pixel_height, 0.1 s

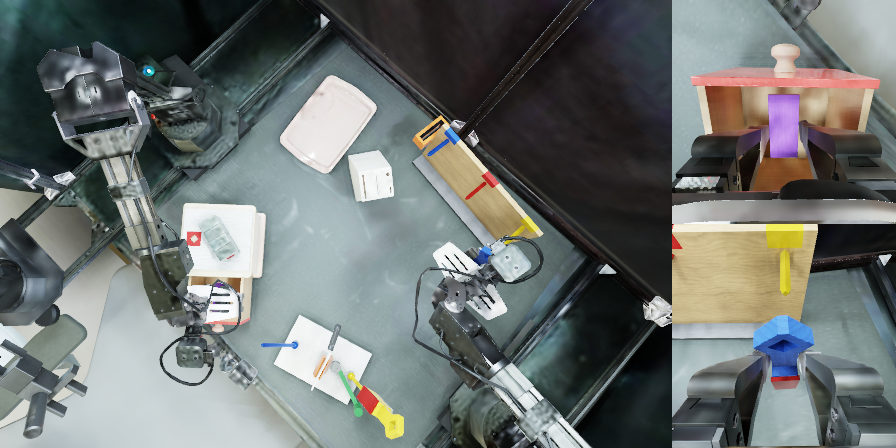R 289 745 39, 56 70 44, 62 1 -79, 22. L -245 814 -39, 1 100 -2, -100 1 2, 26. Camera 885, 0 99 14, 100 0 0

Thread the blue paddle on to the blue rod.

R481260144501500500478 L220296060501500500474
